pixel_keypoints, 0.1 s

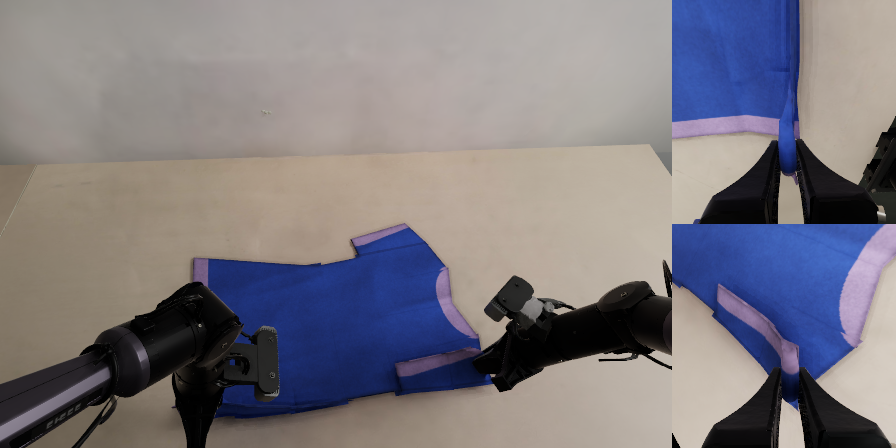R 226 208 666, -52 46 72, 65 -34 68, 12. L -183 236 598, -23 62 75, 12 78 -61, 12. Camera 704, 0 -60 -80

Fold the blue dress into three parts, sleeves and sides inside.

R714671512643715508649701504 L369697525367767518368738515
